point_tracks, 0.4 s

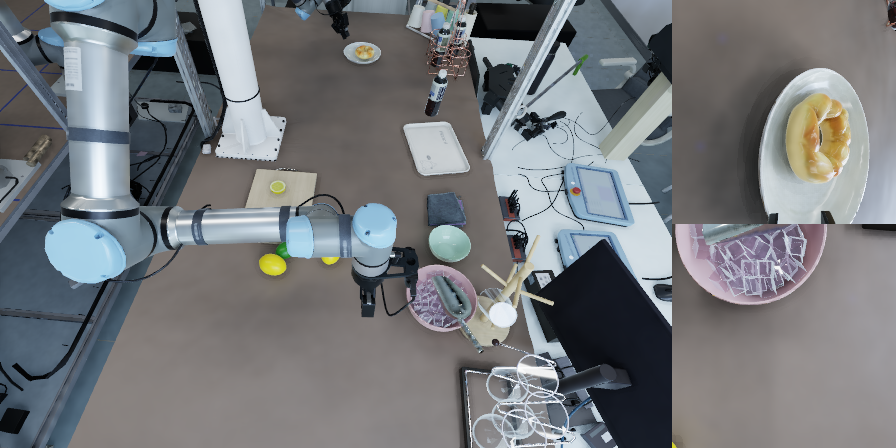R 73 173 847, 1 57 82, -3 82 -57, 88. L 52 -1003 1834, 44 85 28, 46 6 -89, 30. Camera 1017, 1 -57 -82
0: (368.8, 272.1, 0.749)
1: (365.1, 274.6, 0.878)
2: (366.0, 315.7, 0.817)
10: (335.8, 12.3, 1.800)
11: (348.1, 33.4, 1.812)
12: (343.5, 37.4, 1.857)

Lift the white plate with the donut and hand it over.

10: (333.1, 11.2, 1.811)
11: (345.2, 32.2, 1.822)
12: (340.8, 36.3, 1.866)
